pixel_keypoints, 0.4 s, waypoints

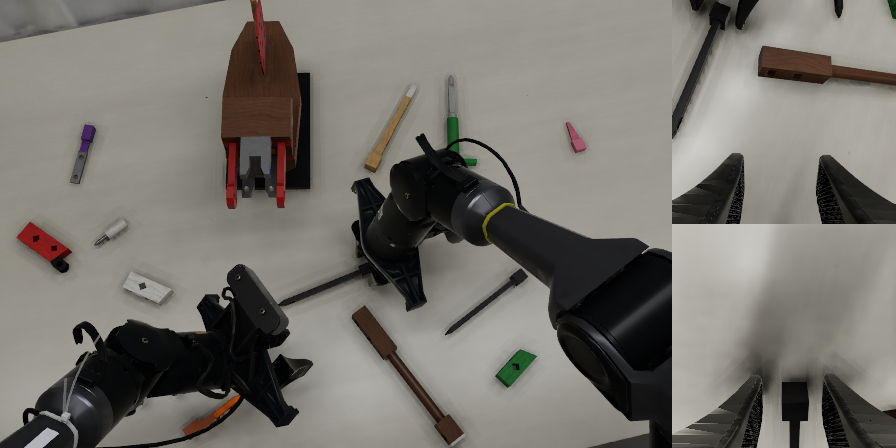R 46 50 923, -22 41 89, 38 87 -31, 32. L -52 143 826, 59 8 80, 57 67 -48, 39. Camera 904, 0 -33 -94

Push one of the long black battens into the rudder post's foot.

R565501501534549496540572506 L376702500469724499439660502
